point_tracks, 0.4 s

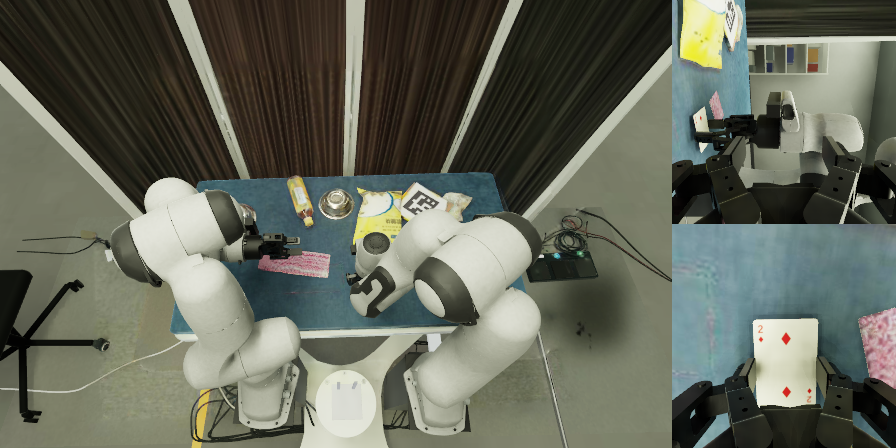R 98 197 1222, -1 45 89, 99 -12 8, 52. L -117 69 1104, 100 -2 1, 0 -48 -88, 68. Camera 1189, 0 -48 -88
0: (368.7, 270.7, 1.116)
1: (354.8, 284.3, 1.220)
2: (375.9, 281.4, 1.225)
10: (257.6, 247.4, 1.103)
11: (295.9, 240.3, 1.066)
12: (298.6, 252.7, 1.143)

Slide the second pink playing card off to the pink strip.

0: (364.9, 271.4, 1.116)
1: (349.5, 285.5, 1.220)
2: (375.3, 282.0, 1.226)
